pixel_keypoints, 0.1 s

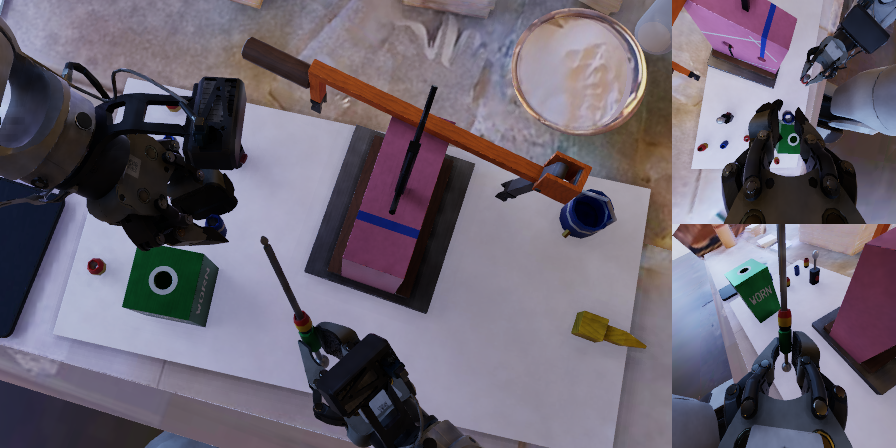R -24 118 783, -68 -60 43, 73 -61 31, 17. L -107 1 683, 63 38 68, -3 88 -47, 15. Camera 864, 0 -20 -98

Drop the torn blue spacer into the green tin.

R561801500469684503484665497 L243481532348563548351532533
